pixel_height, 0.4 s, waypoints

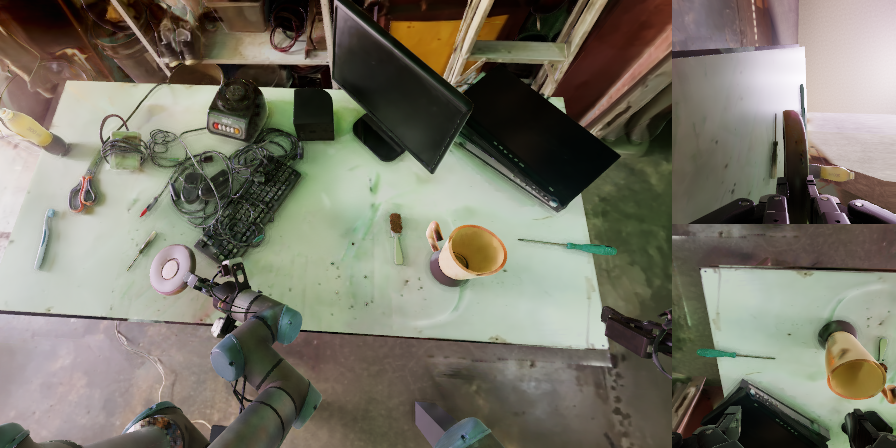R 426 532 28, 3 88 48, -100 0 6, 88. L -396 844 134, -88 28 39, -26 -96 10, 16. Camera 948, -3 95 31, 100 3 0

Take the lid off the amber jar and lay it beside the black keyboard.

L186289080494490492484
